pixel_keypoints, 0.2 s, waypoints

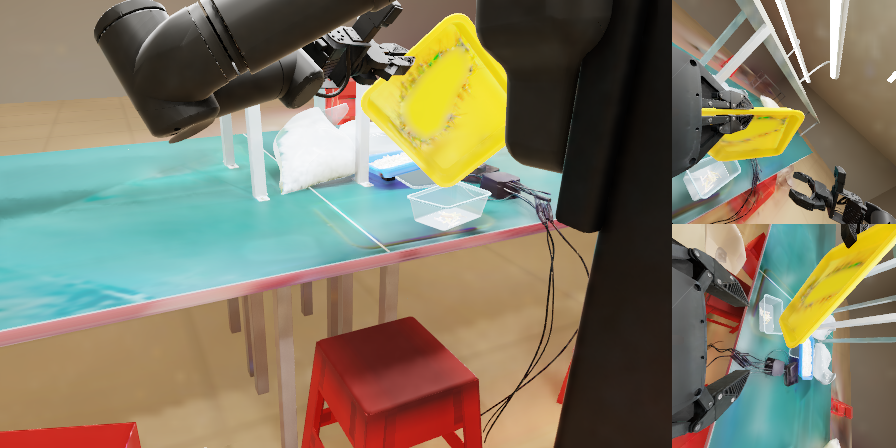R 482 -177 1039, -54 31 78, 76 -22 61, 108. L 135 -318 988, 66 -22 71, 54 80 -26, 11. Camera 448, 0 -92 -38

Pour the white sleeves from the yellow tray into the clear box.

L531253500572260501567248498
